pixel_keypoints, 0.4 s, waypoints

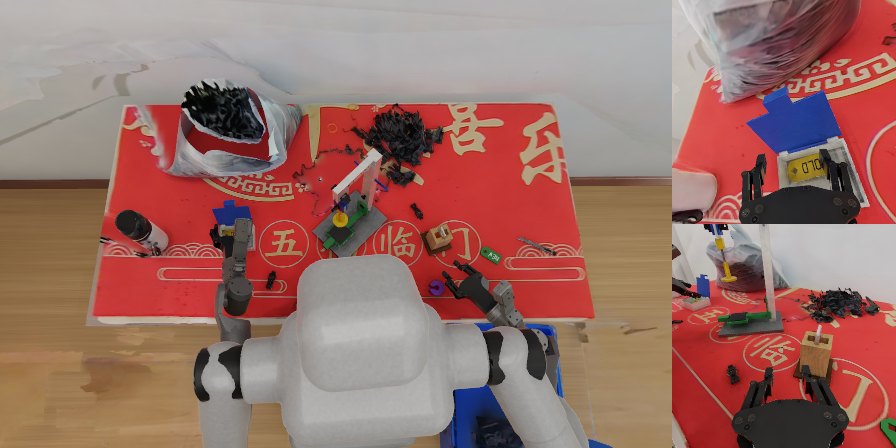R 307 122 1131, -65 -66 37, 75 -63 20, 36. L -298 15 1196, -25 -63 74, 91 10 40, 67. Camera 1200, 0 -32 -95

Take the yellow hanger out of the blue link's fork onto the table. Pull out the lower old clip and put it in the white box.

R610590471568550464581531464 L406558451432507434403497453
